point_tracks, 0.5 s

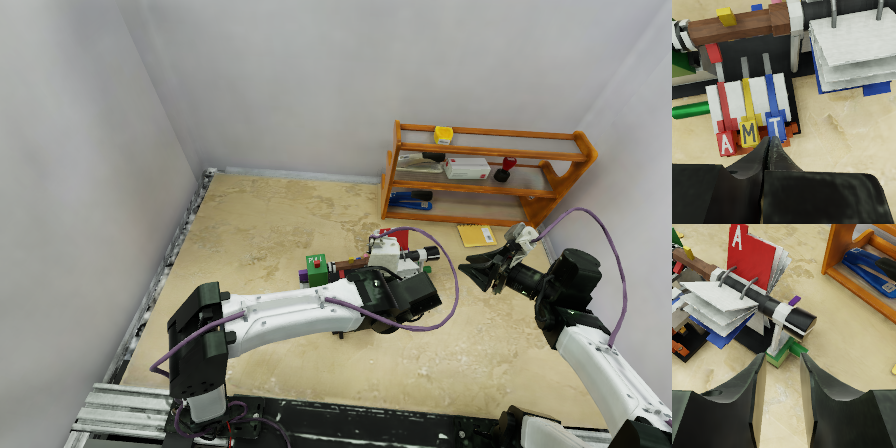R 297 86 727, -69 -45 57, 71 -54 44, 27. L 78 158 719, 0 -15 99, 100 4 1, 0. Camera 819, 2 -62 -79
0: (523.1, 292.7, 0.659)
1: (462.8, 268.7, 0.717)
2: (474.0, 256.2, 0.738)
10: (378.1, 319.2, 0.600)
11: (375.7, 295.6, 0.719)
12: (366.6, 295.3, 0.718)

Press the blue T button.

0: (523.1, 292.6, 0.659)
1: (462.7, 268.8, 0.717)
2: (474.1, 256.1, 0.738)
10: (380.2, 318.5, 0.604)
11: (376.8, 294.2, 0.723)
12: (367.8, 294.0, 0.722)
